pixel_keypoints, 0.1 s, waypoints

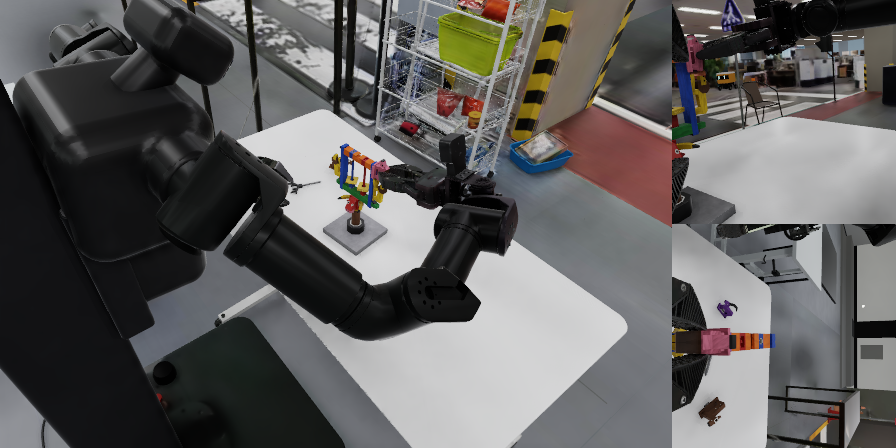R 112 -116 1110, -68 -30 67, 72 -46 52, 18. L -100 -73 1133, 95 32 -3, -19 64 75, 74. Camera 924, 1 -73 -69

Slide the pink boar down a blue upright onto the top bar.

R590445501541432498556419504 L406409513447451526455434561
